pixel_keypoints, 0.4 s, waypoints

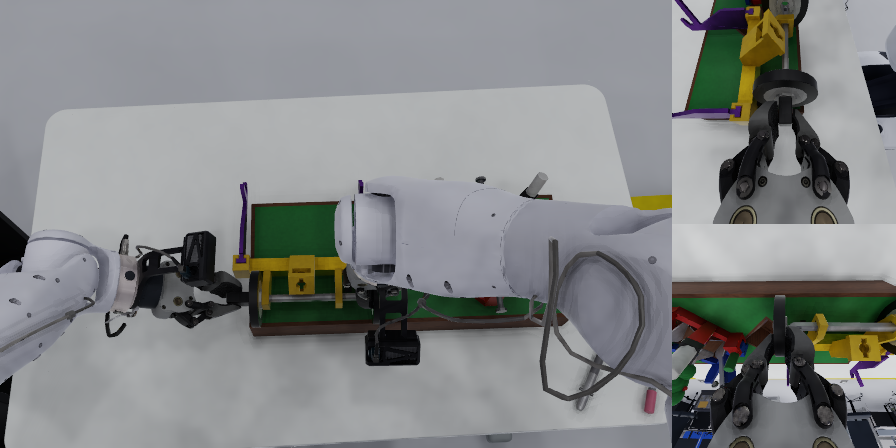R 57 91 931, 0 38 93, -100 2 0, 13. L -146 108 959, 87 18 47, 2 92 -39, 17. Camera 1019, 0 -39 -92

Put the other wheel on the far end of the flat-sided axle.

R538557500541598500526599500 L316596500398622504399602497
